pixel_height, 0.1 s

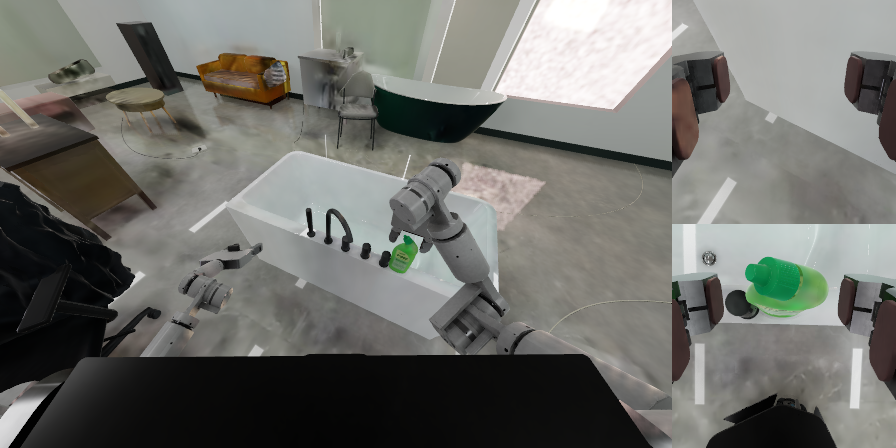R 282 661 488, 16 94 31, 88 0 -47, 101. L -440 871 619, -2 65 76, 100 1 2, 102. Base. Camera 1199, 0 75 66, 100 0 0

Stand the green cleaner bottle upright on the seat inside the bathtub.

R407244525500500500500 L249247328500500500500 B500500500
